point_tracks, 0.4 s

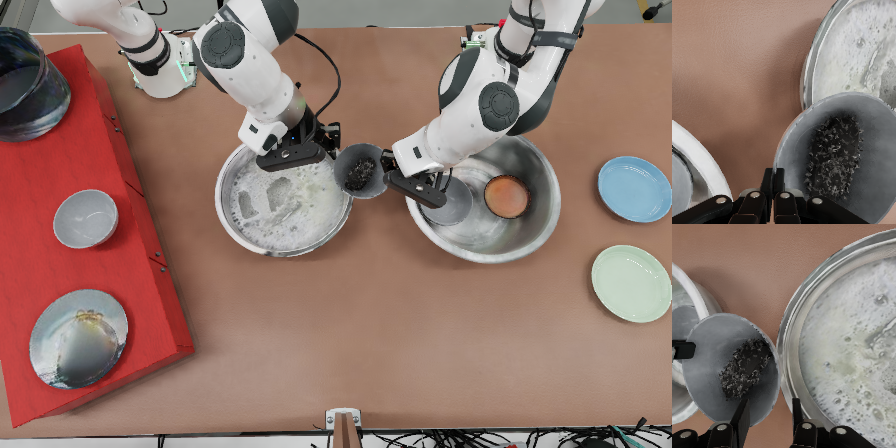R -25 -147 855, 37 29 88, -93 15 34, 37. L 127 -102 900, -32 19 93, -88 -42 -21, 5. Camera 1046, -1 -33 -95
0: (299.2, 127.2, 0.749)
1: (336.6, 152.5, 0.846)
2: (312.4, 158.0, 0.865)
10: (419.3, 160.5, 0.788)
11: (387.4, 176.1, 0.897)
12: (396.9, 181.0, 0.902)

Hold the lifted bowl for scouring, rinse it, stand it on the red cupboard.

0: (297.8, 127.0, 0.751)
1: (335.3, 152.4, 0.847)
2: (311.2, 157.9, 0.866)
10: (419.3, 160.4, 0.788)
11: (388.4, 176.6, 0.897)
12: (396.0, 180.5, 0.902)
